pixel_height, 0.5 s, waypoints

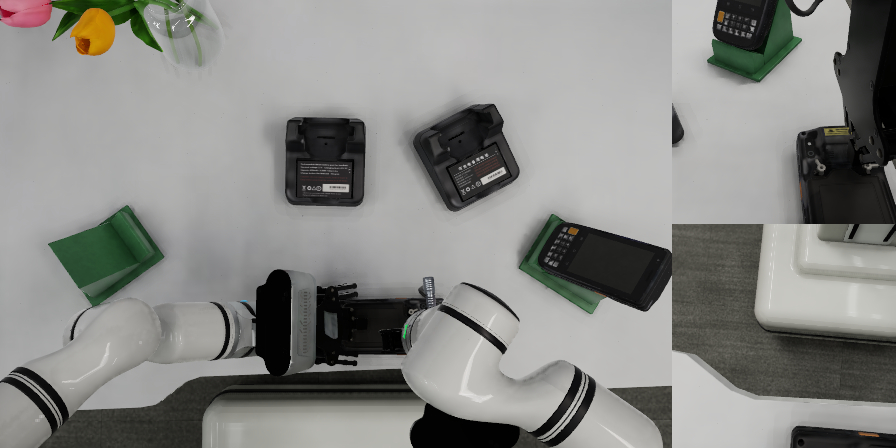R 97 833 -52, 0 100 -6, -99 -1 -12, 0. L 29 840 -36, 71 70 0, 0 0 -100, 0. Camera 878, 0 99 10, 100 0 0

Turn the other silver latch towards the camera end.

R411349037496556500500 L356325037500500501500
